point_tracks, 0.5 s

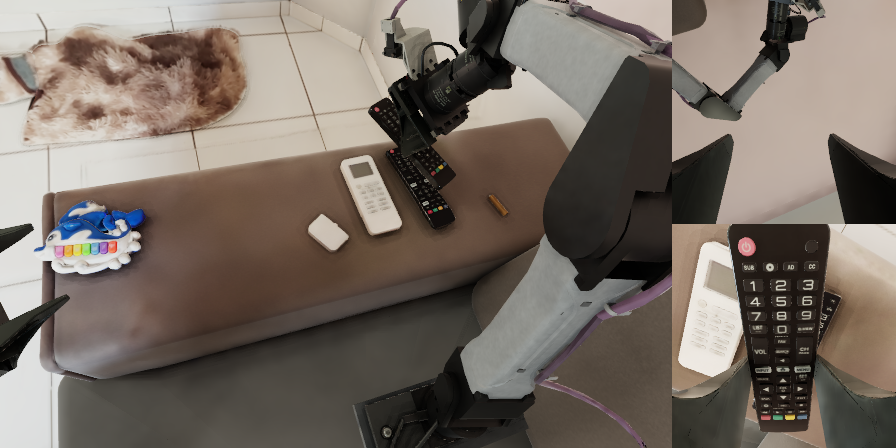R 125 -133 643, -45 19 88, 70 -53 47, 45. L -274 42 368, 75 -40 53, -52 -85 10, 71. Camera 586, 16 -44 -89
0: (469.3, 107.7, 0.538)
1: (401.4, 149.8, 0.628)
2: (426.3, 132.0, 0.659)
10: (-143.9, 342.2, 0.304)
11: (15.2, 227.5, 0.372)
12: (59.6, 313.1, 0.363)

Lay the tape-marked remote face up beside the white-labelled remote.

0: (503.8, 134.7, 0.593)
1: (457.6, 169.7, 0.702)
2: (466.8, 166.7, 0.708)
10: (-141.4, 343.1, 0.306)
11: (16.8, 228.8, 0.374)
12: (60.8, 313.5, 0.364)
